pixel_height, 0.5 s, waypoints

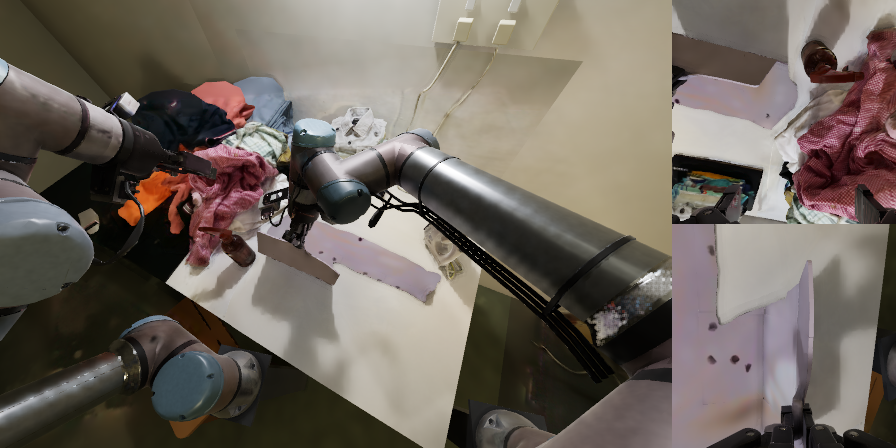R -153 542 297, -30 94 -18, -41 -30 -86, 9. L -334 333 363, 10 87 47, -98 0 20, 88. Camera 757, -8 84 54, 100 10 0

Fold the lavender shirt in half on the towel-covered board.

R307232208493503502491
